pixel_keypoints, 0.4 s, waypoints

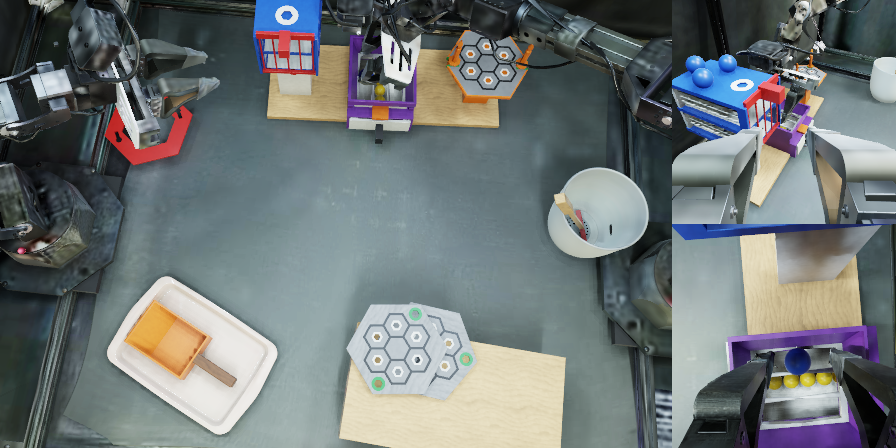R 46 -249 945, -52 19 83, 9 -96 28, 41. L -160 -186 731, 87 -30 39, 42 87 -26, 29. Camera 916, 1 -30 -96

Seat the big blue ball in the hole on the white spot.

R577219517529296515531250514 L268303499377297498362245500
